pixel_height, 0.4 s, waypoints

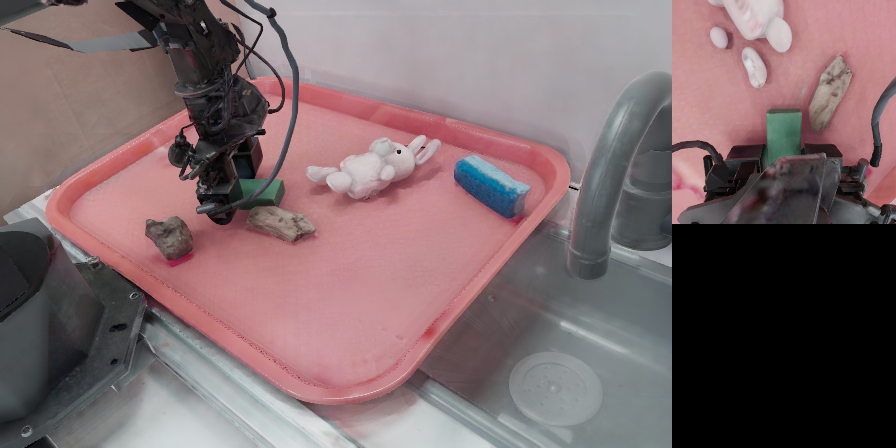R -136 286 432, 1 100 1, -23 1 -97, 28. Camera 310, -10 62 78, 99 16 0

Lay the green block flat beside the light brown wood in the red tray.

R238186024499499500472
